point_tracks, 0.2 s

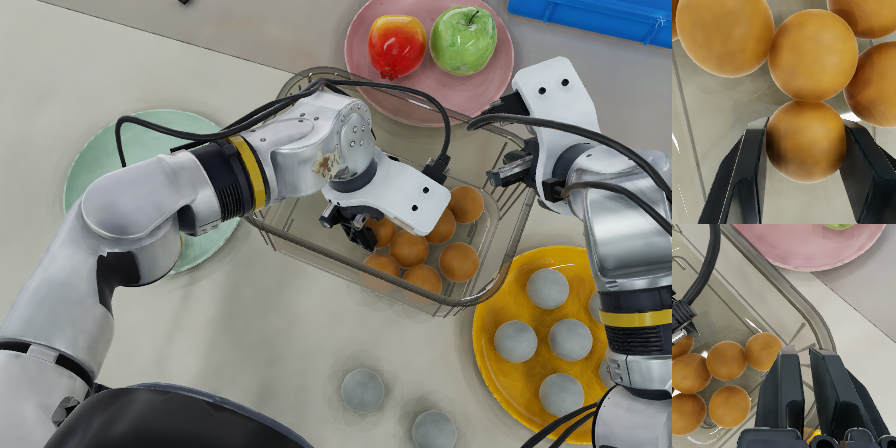R 165 -58 643, -23 -21 95, 92 -35 15, 7. L 47 10 722, 30 52 80, -51 79 -33, 33. Camera 695, 0 -37 -93
0: (589.8, 180.2, 0.529)
1: (501.8, 165.7, 0.641)
2: (527.4, 156.0, 0.645)
10: (349.0, 165.3, 0.626)
11: (368.8, 253.9, 0.714)
12: (393.9, 213.1, 0.731)

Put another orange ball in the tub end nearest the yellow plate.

0: (589.8, 180.5, 0.529)
1: (505.0, 164.6, 0.641)
2: (524.3, 157.2, 0.644)
10: (356.8, 165.3, 0.626)
11: (383.1, 251.5, 0.712)
12: (403.2, 218.5, 0.726)
